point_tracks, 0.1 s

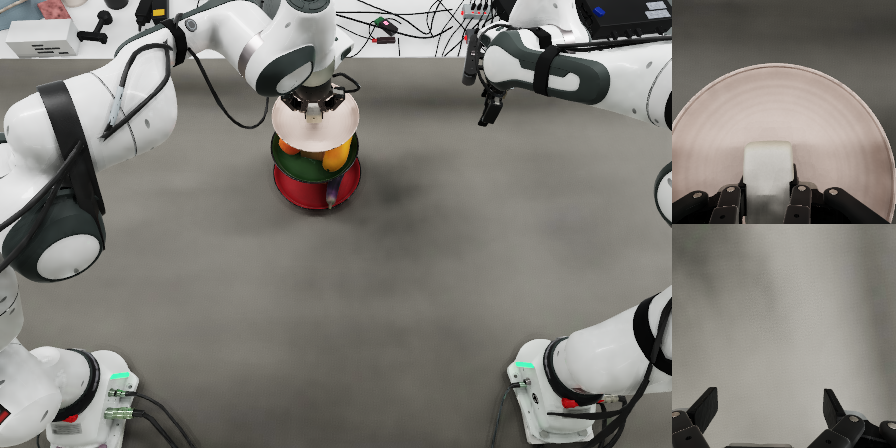R 371 -284 1042, -2 39 92, 24 -89 38, 89. L -50 -254 948, -3 23 97, 100 -1 3, 32. Camera 1053, 2 -39 -92
0: (502.2, 76.9, 0.932)
1: (481.3, 128.4, 1.021)
2: (485.5, 94.4, 1.063)
10: (312.5, 83.8, 0.831)
11: (325.4, 113.1, 0.949)
12: (302.6, 113.2, 0.947)

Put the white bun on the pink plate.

0: (502.2, 76.9, 0.932)
1: (481.3, 128.4, 1.021)
2: (485.6, 94.4, 1.063)
10: (313.7, 86.5, 0.836)
11: (326.3, 115.3, 0.953)
12: (303.8, 115.4, 0.952)
